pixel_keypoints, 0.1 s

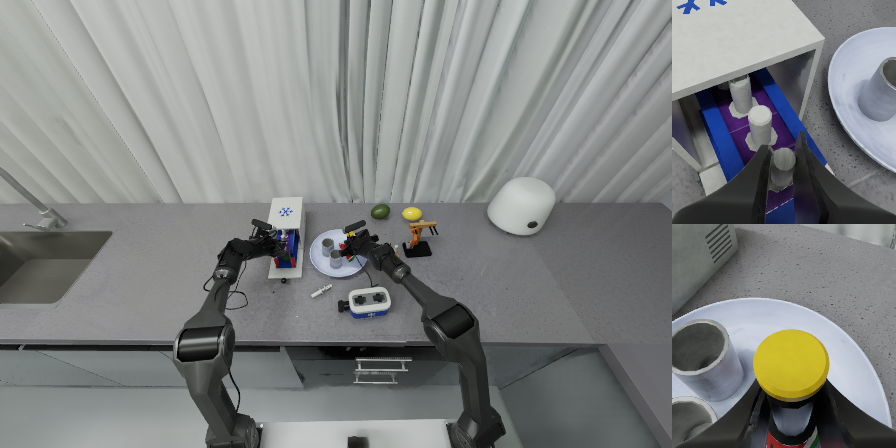R 51 64 949, -37 -12 92, 88 -36 31, 22. L -191 71 910, 38 -4 92, 88 33 -34, 13. Camera 822, -2 -68 -73

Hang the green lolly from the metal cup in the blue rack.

R530538503512530506516526499 L423533507448528509443525504
